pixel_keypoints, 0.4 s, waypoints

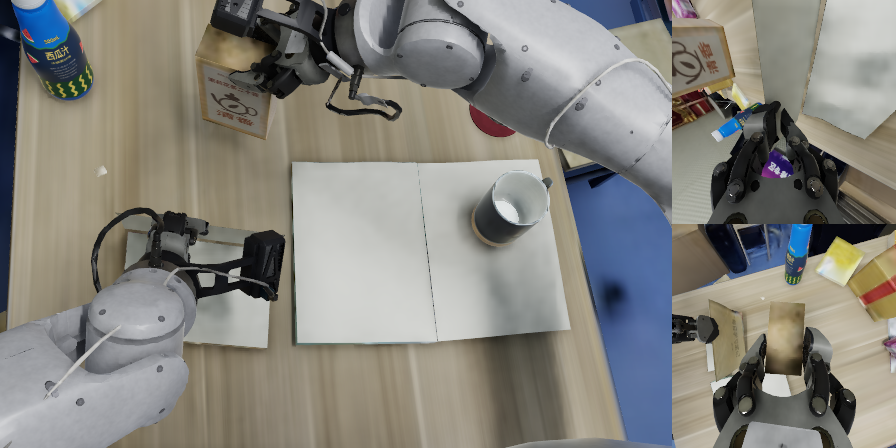R -102 -182 685, -82 -1 58, 21 -94 28, 48. L -184 7 734, -7 -41 91, -16 91 39, 0. Camera 859, 15 -31 -94

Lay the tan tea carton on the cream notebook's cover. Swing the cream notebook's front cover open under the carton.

R496225473404267485408238467 L320519553339469545340447545
